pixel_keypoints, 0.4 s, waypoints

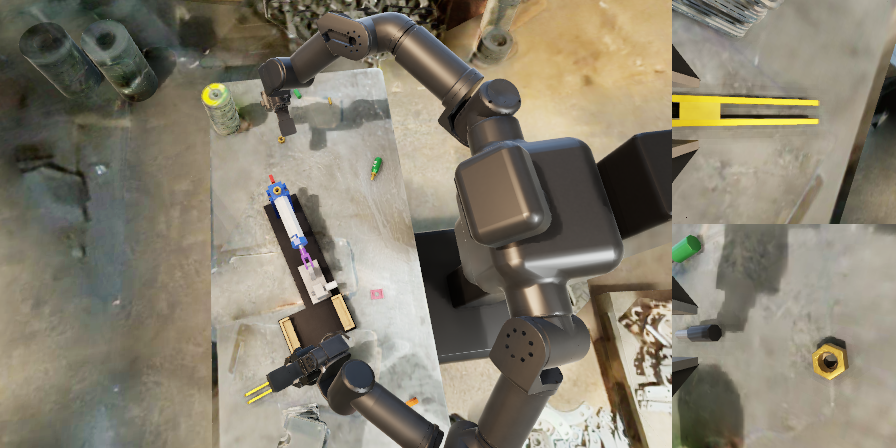R -197 -390 1347, -14 -6 99, -94 32 -11, 31. L -114 397 1094, -45 48 75, -46 -85 27, 39. Camera 1220, 0 -31 -95

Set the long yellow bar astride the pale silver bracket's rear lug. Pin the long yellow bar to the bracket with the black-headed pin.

R441315537447325533436331534 L470712530448710529457744527
